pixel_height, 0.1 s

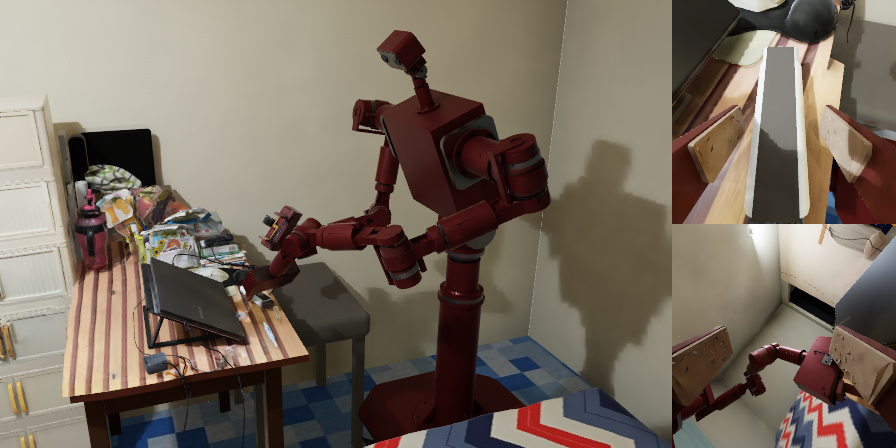R -193 659 1778, -23 -39 -89, -54 81 -21, 74. L -221 816 1655, -41 74 54, 80 0 60, 58. Base. Camera 841, 0 34 94, 100 0 0

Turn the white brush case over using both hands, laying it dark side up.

R271227182500500500501 L261289043500500500500 B500500500
